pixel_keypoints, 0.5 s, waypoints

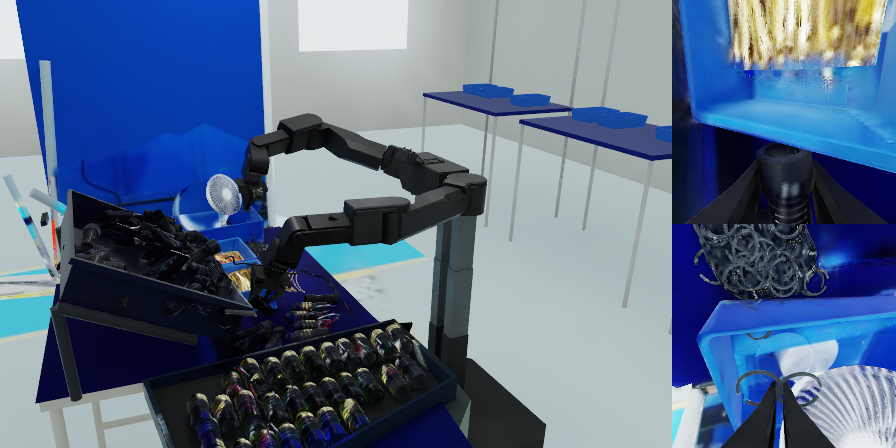R -308 -58 2049, -27 88 39, -90 -9 -43, 5. L -205 201 1568, -47 81 35, 83 27 49, 37. Base. Camera 777, 0 -94 -34

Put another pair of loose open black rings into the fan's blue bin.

R419424499412472497408471499 L449538499437594498421589501 B500500500
